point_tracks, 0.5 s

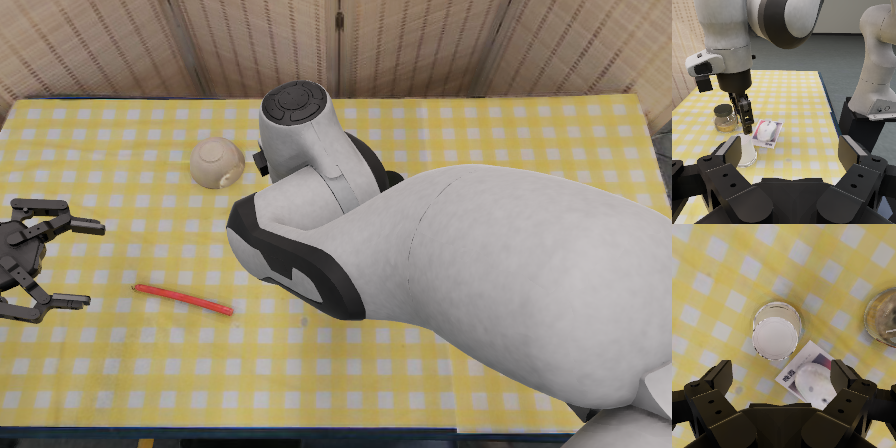R -40 8 780, 1 41 91, 88 -44 19, 85. L -298 49 568, 93 14 34, 1 91 -42, 84. Camera 851, 0 -40 -92
0: (307.2, 195.2, 0.671)
1: (283.9, 242.8, 0.770)
2: (339.3, 215.0, 0.790)
10: (-25.2, 252.1, 0.527)
11: (82.8, 305.8, 0.546)
12: (100.4, 225.1, 0.590)

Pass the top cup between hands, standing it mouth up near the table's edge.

0: (302.5, 196.2, 0.690)
1: (281.0, 242.6, 0.790)
2: (334.0, 213.6, 0.811)
10: (-25.3, 253.3, 0.524)
11: (83.5, 306.3, 0.541)
12: (100.5, 224.3, 0.584)
